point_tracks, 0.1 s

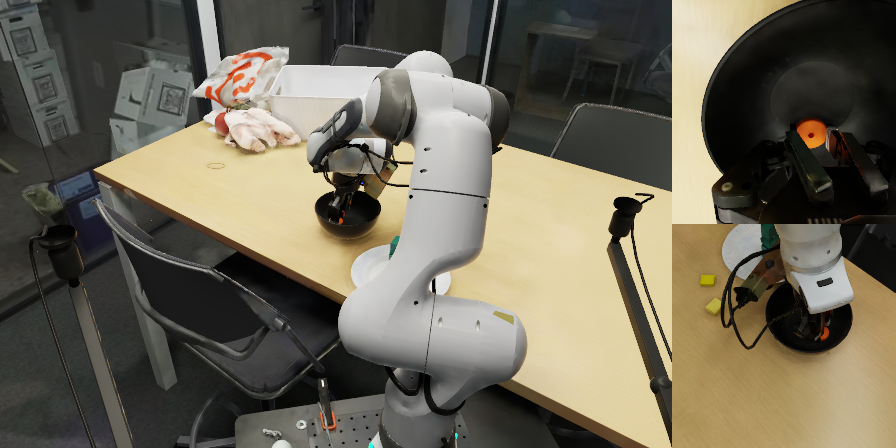R 2 -13 1448, -19 76 63, -38 53 -76, 36. Camera 842, -1 -82 -57
0: (345.9, 182.5, 1.373)
1: (340.9, 213.7, 1.469)
2: (332.8, 224.9, 1.427)

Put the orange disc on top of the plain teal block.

0: (348.6, 171.8, 1.353)
1: (340.9, 207.6, 1.436)
2: (338.0, 211.6, 1.421)
